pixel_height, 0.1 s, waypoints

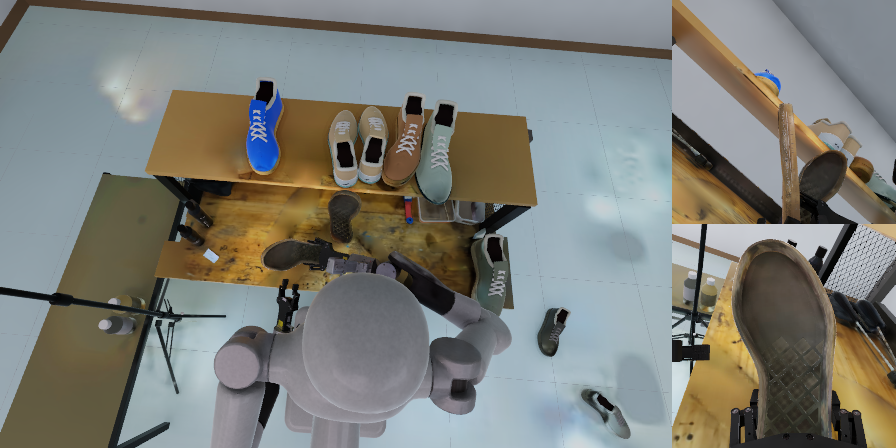R -66 969 253, -92 28 29, 18 -36 91, 63. L -128 984 150, 17 -39 91, 63 -66 -40, 50. Camera 1067, 1 94 34, 100 -2 0

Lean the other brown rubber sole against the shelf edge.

R310253098500500500461 L292274096500501500500
